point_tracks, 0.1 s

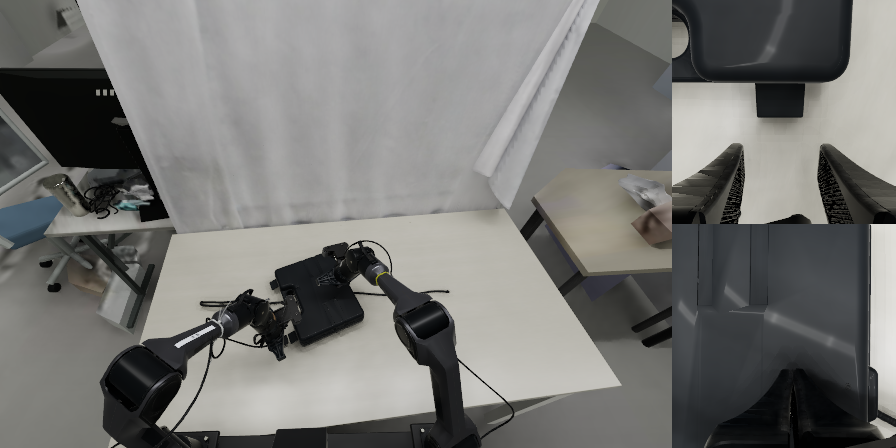R -4 184 982, -31 43 85, 89 -19 41, 0. L -158 326 869, 16 59 79, 40 69 -60, 43. Camera 939, 1 -66 -76
0: (347.4, 269.5, 0.880)
1: (332.1, 281.4, 0.978)
2: (337.6, 279.8, 0.986)
10: (266.6, 323.5, 0.775)
11: (284.3, 347.6, 0.850)
12: (277.9, 327.7, 0.888)

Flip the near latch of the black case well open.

0: (346.5, 268.3, 0.878)
1: (330.9, 279.5, 0.977)
2: (336.4, 277.8, 0.986)
10: (263.2, 323.2, 0.772)
11: (283.0, 346.1, 0.850)
12: (276.4, 326.1, 0.887)
